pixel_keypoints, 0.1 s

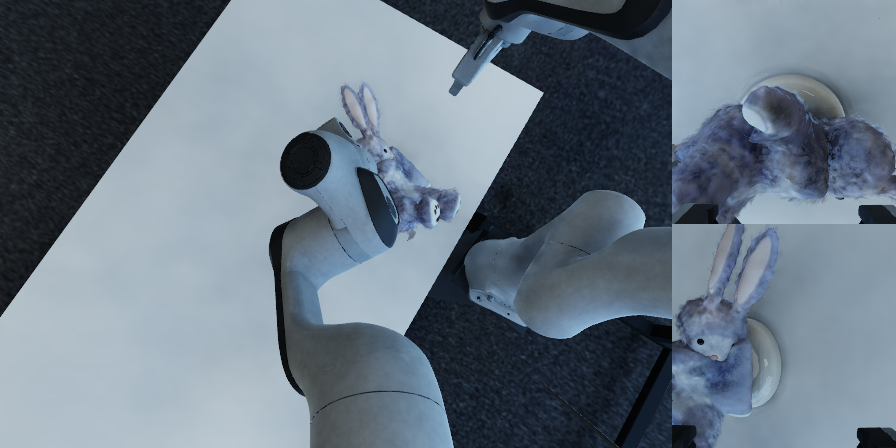R 249 -280 766, -33 53 78, 53 -58 62, 76. L 62 -82 727, 35 -3 93, -50 -85 17, 66. Camera 918, 1 -14 -99

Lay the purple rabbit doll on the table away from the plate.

R667200500617300498634272502 L509430515519409513543470512
